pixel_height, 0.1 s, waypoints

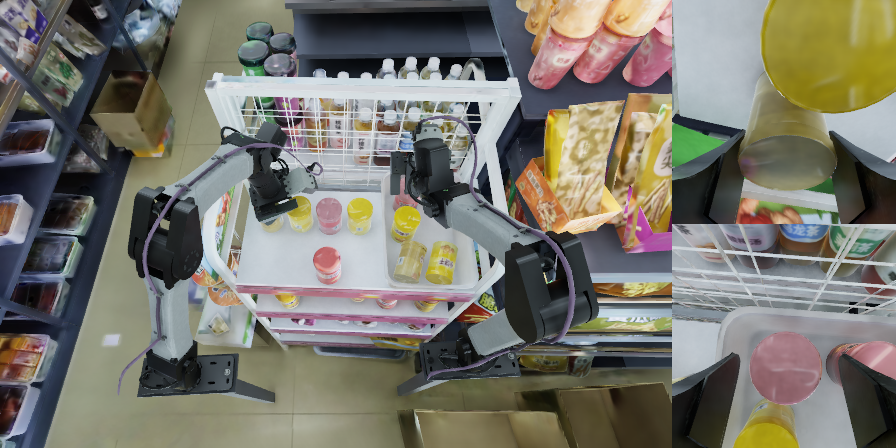R 179 765 524, -4 58 81, 100 0 5, 82. L -185 827 470, 16 99 5, 27 0 -96, 61. Camera 896, -1 89 46, 100 1 0

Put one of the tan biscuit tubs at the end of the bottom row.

R412178127499498500499 L268209072500501500490
